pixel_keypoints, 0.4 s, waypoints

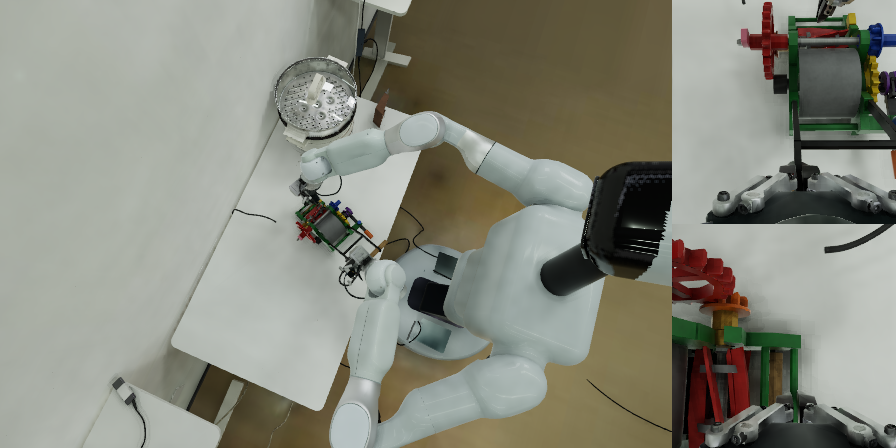R -116 -75 1365, -19 38 91, -68 -72 16, 7. L 39 118 1179, -30 -8 95, 73 -66 17, 6. Camera 1336, 0 -23 -97

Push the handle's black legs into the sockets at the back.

R474452500473476500470472499 L525564496514552496511556497
